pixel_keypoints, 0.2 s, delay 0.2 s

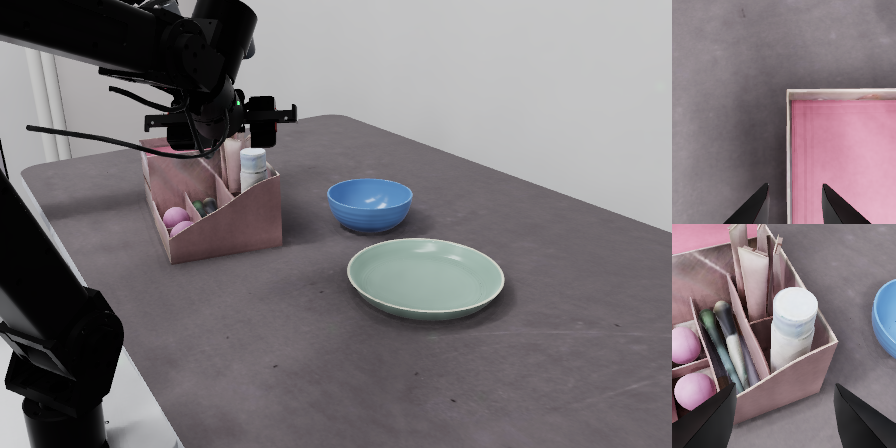R -129 -104 801, 2 18 98, 100 -3 -2, 47. L -262 -219 1066, 57 63 52, 37 37 -85, 25. Camera 415, 0 -92 -40

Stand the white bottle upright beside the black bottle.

R377320499373373499422370499 L292215499349302498344294502
